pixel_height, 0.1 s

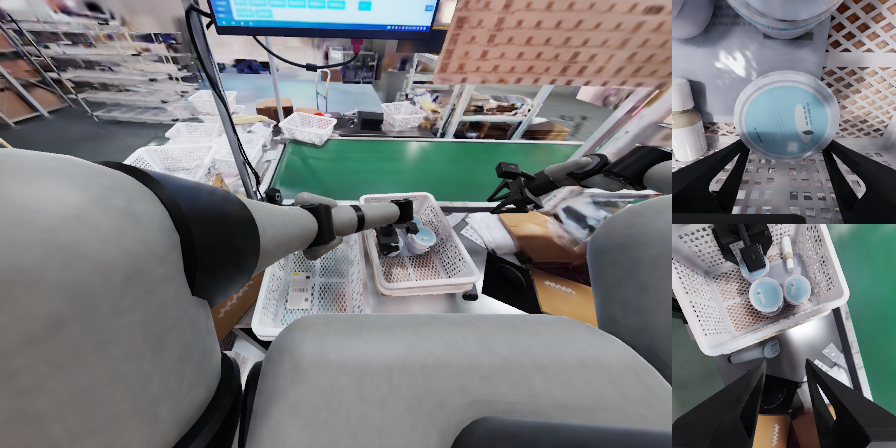R 481 364 430, -39 88 26, 30 -14 94, 47. L 192 577 440, 7 99 8, 9 7 -99, 84. Base. Camera 678, 1 73 69, 100 -2 0

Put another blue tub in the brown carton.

R493205313500500500501 L385240128500499499493 B500500500
